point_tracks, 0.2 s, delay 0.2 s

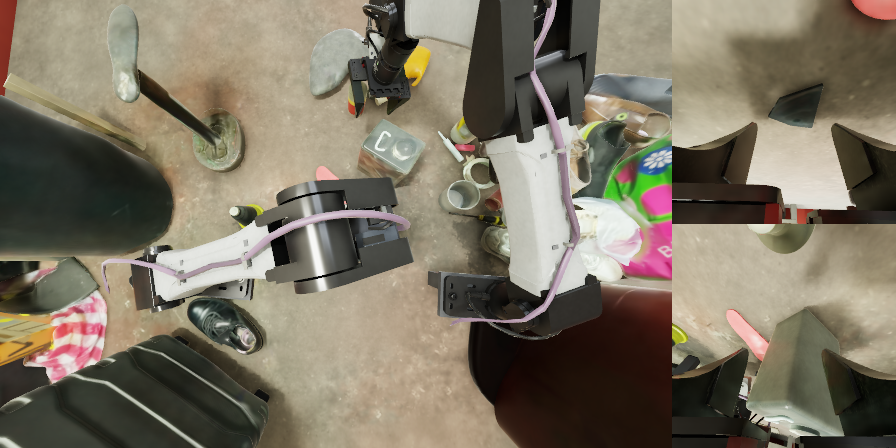R 98 -304 610, -18 4 98, 97 -17 19, 86. L 45 93 704, 4 11 99, 95 -31 0, 87. Camera 741, -4 -11 -99
0: (392.0, 80.0, 0.492)
1: (353.8, 111.2, 0.600)
2: (391.4, 108.2, 0.620)
10: (351.6, 255.3, 0.585)
11: (367.1, 249.0, 0.704)
12: (334.0, 259.6, 0.705)

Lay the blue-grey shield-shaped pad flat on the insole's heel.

0: (463.6, 62.3, 0.435)
1: (404.2, 99.1, 0.536)
2: (443.1, 112.0, 0.560)
10: (351.0, 255.0, 0.600)
11: (365.9, 248.8, 0.719)
12: (333.5, 259.2, 0.719)
